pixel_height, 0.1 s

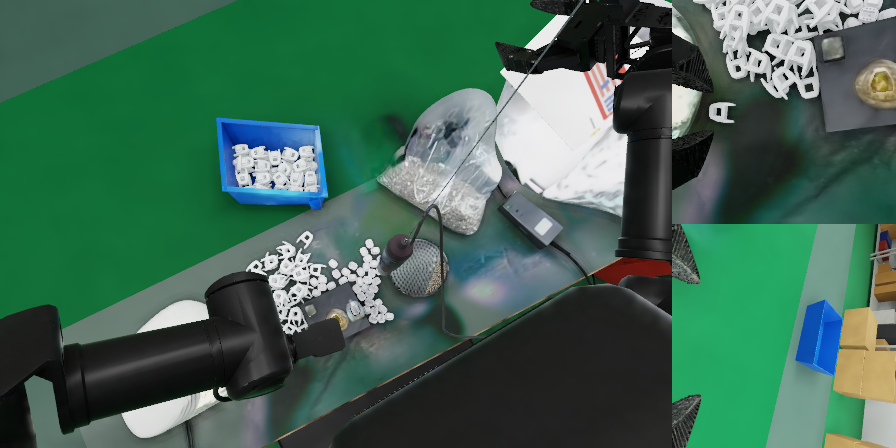R 274 744 502, -63 56 54, 65 1 76, 95. L -140 931 -34, -15 99 -4, 29 1 -96, 36. Camera 981, 0 98 22, 100 0 0

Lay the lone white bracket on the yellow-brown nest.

L254359045499507502501
